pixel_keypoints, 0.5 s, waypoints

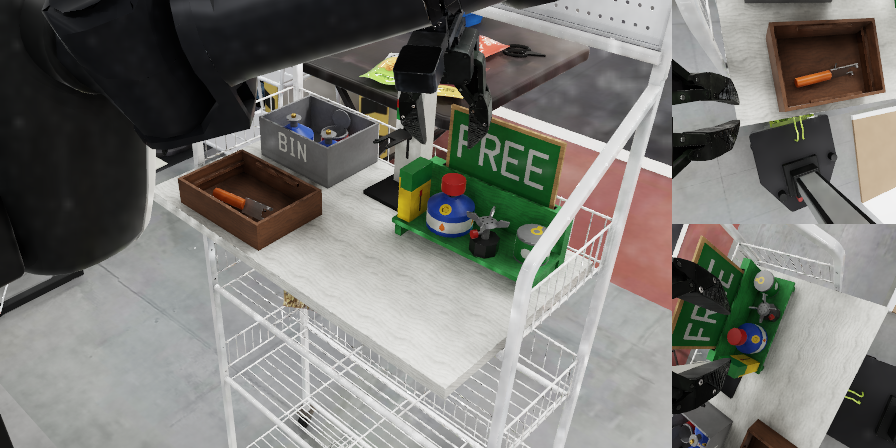R 151 -110 987, 14 69 71, -94 -14 32, 59. L -309 -127 1245, 21 92 33, -81 35 -47, 25. Camera 720, 0 -82 -57

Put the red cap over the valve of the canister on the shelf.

done
